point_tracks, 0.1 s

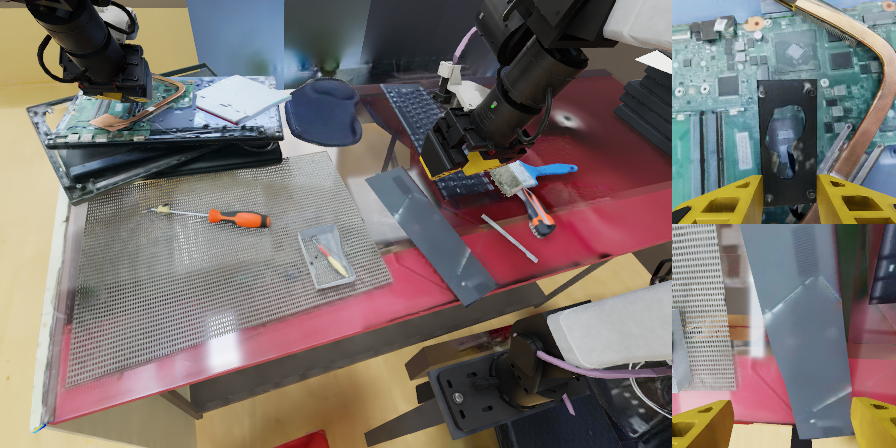R 166 -78 478, -26 47 84, 91 -16 37, 60. L -330 -207 535, -20 14 97, 98 -3 21, 27. Camera 463, 13 -60 -79
0: (511.8, 104.5, 0.377)
1: (429.8, 172.2, 0.463)
2: (473.9, 166.7, 0.493)
10: (89.9, 44.2, 0.418)
11: (144.7, 94.6, 0.539)
12: (112.0, 93.2, 0.530)

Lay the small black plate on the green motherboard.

0: (511.7, 104.6, 0.377)
1: (429.7, 172.3, 0.463)
2: (474.0, 166.8, 0.493)
10: (83.6, 36.9, 0.421)
11: (136.8, 86.9, 0.542)
12: (106.5, 86.8, 0.532)
